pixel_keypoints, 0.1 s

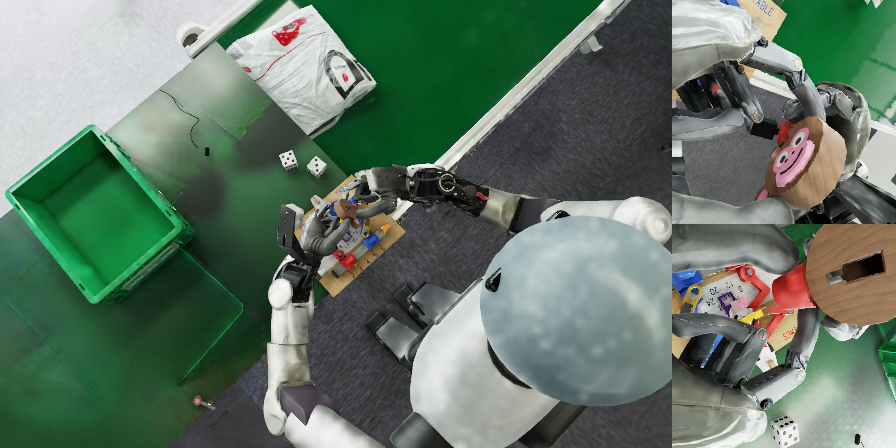R 37 -33 1004, -60 80 4, -76 -58 31, 20, tips 91 103 104, 39 137 133, 15 103 70, -4 109 76, -20 105 68. L 15 -22 972, 90 -37 -24, 11 73 -68, 52, tips 98 -98 97, 41 -158 135, 15 -102 70, -3 -112 70, -17 -107 70. Camera 1236, -1 -18 -98

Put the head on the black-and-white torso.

R542409503520480501512475495t500500500i500500500 L457503500507489518506477484i500500500m500500500
